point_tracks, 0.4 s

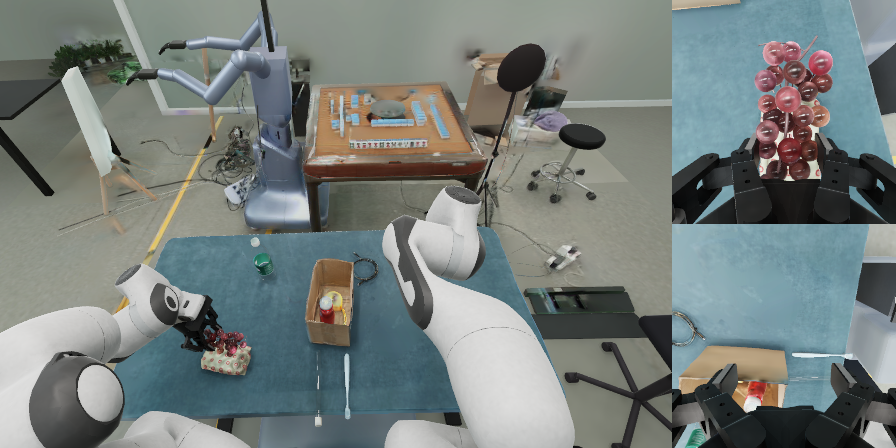R 195 169 875, -15 69 71, 2 72 -69, 85. L -363 338 996, 38 67 63, -17 72 -67, 47. Camera 1086, -3 -69 -72
0: (426.3, 260.7, 0.790)
1: (407.3, 272.4, 0.912)
2: (414.5, 306.8, 0.839)
10: (186.8, 318.0, 0.920)
11: (208.9, 349.0, 0.974)
12: (218.2, 327.5, 1.018)

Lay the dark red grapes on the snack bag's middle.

0: (426.1, 260.6, 0.790)
1: (407.2, 272.4, 0.912)
2: (414.4, 306.8, 0.839)
10: (188.4, 327.5, 0.967)
11: (211.2, 350.9, 1.033)
12: (214.9, 342.6, 1.052)
